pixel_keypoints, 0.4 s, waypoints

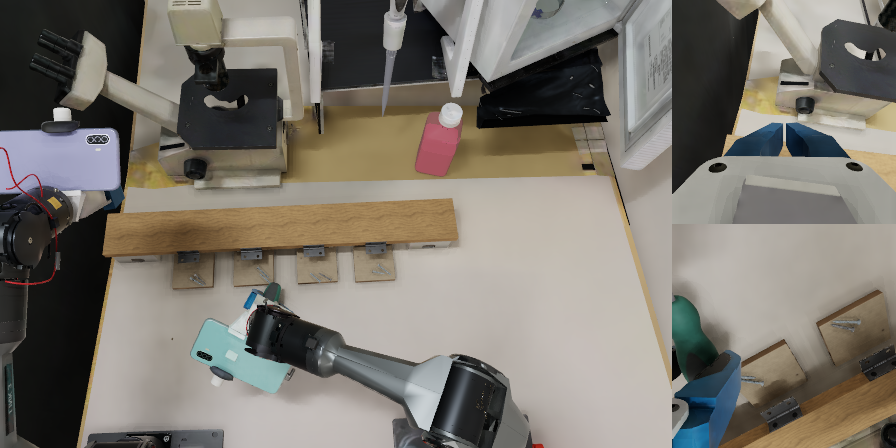R -126 148 941, -21 7 98, -88 -44 -16, 30. L -349 -58 768, -2 -34 94, 98 -18 -5, 2. Camera 973, 1 -38 -92

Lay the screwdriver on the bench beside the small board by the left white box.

R350608515352599509331597500 L238480500284442500268446500
